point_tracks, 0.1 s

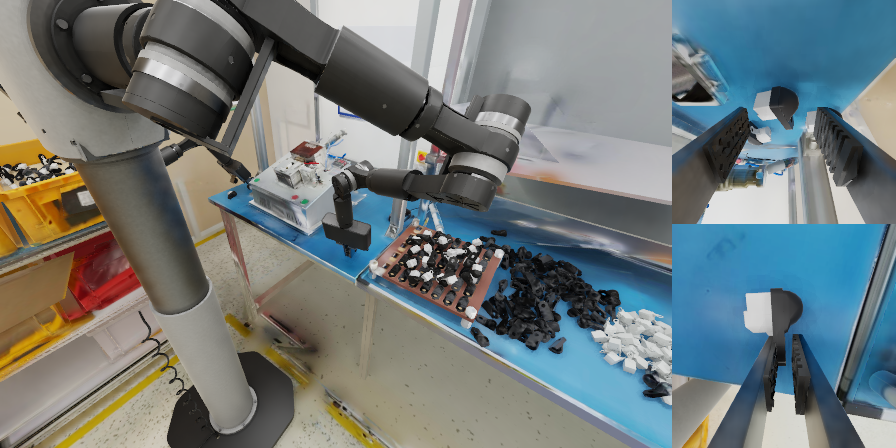R 44 92 914, 12 67 73, 88 27 -40, 11. L -415 -199 1324, 33 46 82, -78 -37 51, 51. Camera 629, 0 -82 -57
0: (346.3, 227.8, 0.826)
1: (345.4, 250.9, 0.920)
2: (353.9, 253.9, 0.907)
10: (231.7, 165.5, 1.225)
11: (243.2, 179.5, 1.343)
12: (252.5, 183.9, 1.306)

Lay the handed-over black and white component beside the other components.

0: (344.9, 216.8, 0.813)
1: (346.1, 240.9, 0.907)
2: (351.8, 242.5, 0.900)
10: (229.2, 160.7, 1.199)
11: (241.7, 175.0, 1.316)
12: (250.3, 179.8, 1.280)
